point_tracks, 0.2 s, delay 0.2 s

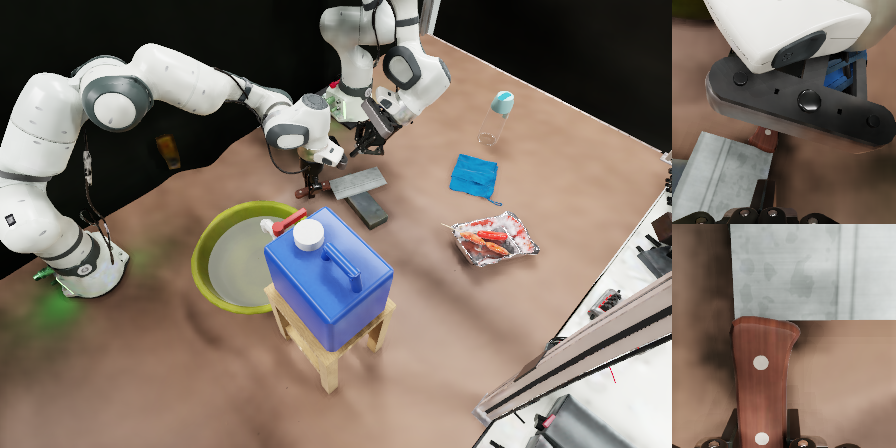R -85 -108 1259, -9 60 80, 37 77 -53, 28. L 57 -219 1186, -66 53 54, -50 -84 20, 0. Camera 1004, 0 -57 -82
0: (311.5, 165.2, 1.163)
1: (307.7, 186.2, 1.271)
2: (312.5, 196.6, 1.246)
10: (382.2, 127.8, 1.121)
11: (352.6, 150.8, 1.188)
12: (356.0, 156.0, 1.184)

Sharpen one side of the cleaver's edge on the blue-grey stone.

0: (309.9, 164.8, 1.153)
1: (306.0, 187.4, 1.257)
2: (308.2, 191.9, 1.248)
10: (373.5, 138.2, 1.135)
11: (344.8, 160.3, 1.202)
12: (348.0, 165.5, 1.198)
